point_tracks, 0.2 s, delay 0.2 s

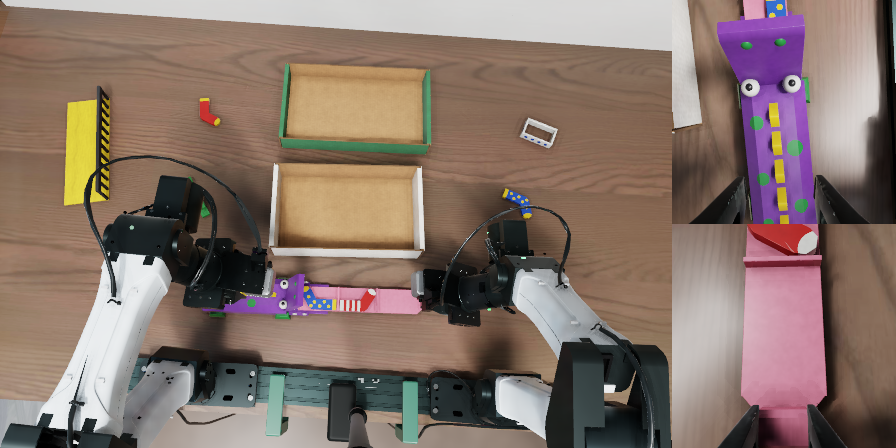R 165 138 895, -62 24 75, 3 -95 33, 22. L -152 97 791, 39 33 86, -12 95 -30, 33. Camera 925, 1 -31 -95
0: (483.4, 291.6, 0.805)
1: (427.7, 312.1, 0.888)
2: (427.1, 289.1, 0.902)
10: (192.7, 266.2, 0.687)
11: (237.8, 301.7, 0.783)
12: (243.6, 269.0, 0.799)

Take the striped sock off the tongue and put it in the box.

0: (483.4, 291.5, 0.805)
1: (427.6, 306.1, 0.892)
2: (427.3, 295.0, 0.898)
10: (240.7, 269.5, 0.681)
11: (279.6, 303.9, 0.777)
12: (282.5, 271.5, 0.794)
